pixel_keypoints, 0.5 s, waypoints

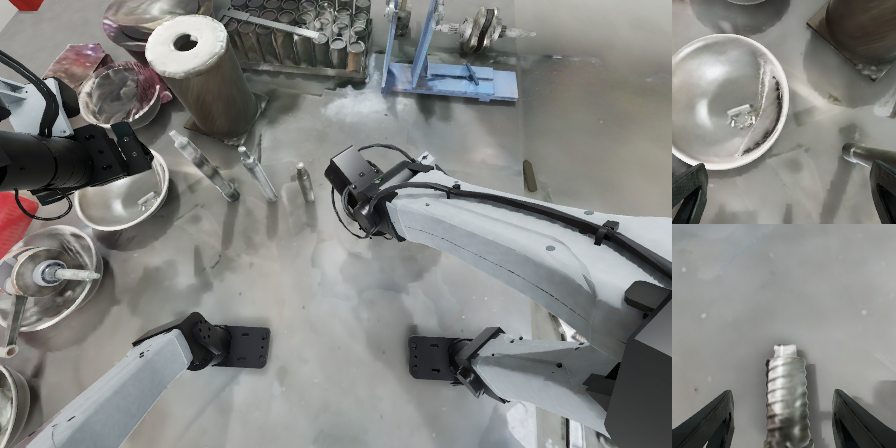R 137 -37 520, 43 -14 89, 65 73 -20, 60. L -345 -92 396, -19 -20 96, 92 -37 11, 97. Camera 540, -2 -31 -95

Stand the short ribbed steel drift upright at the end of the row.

R592415426554443458588488449 L209408500318392501239432500
